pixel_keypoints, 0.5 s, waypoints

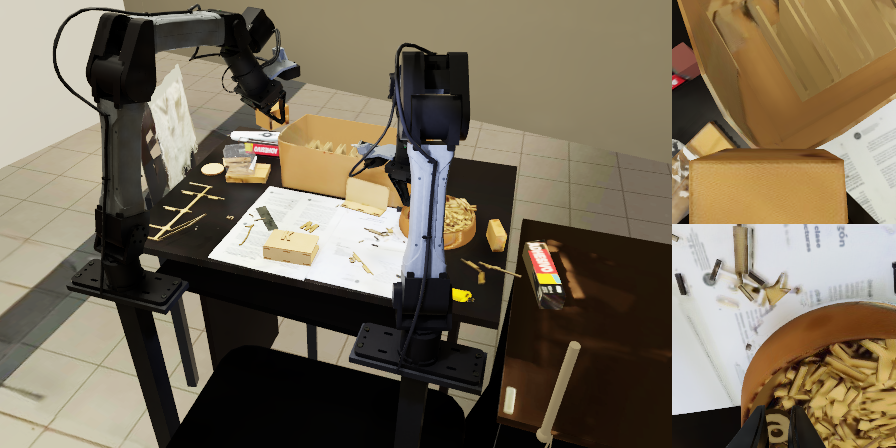R 146 -53 1156, 1 84 54, 50 -47 72, 12. L -137 -243 1260, 34 55 76, 67 43 -61, 43. Camera 712, 0 -82 -57

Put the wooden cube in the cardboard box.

R610387498602470503606462500 L453273537481339534467328531
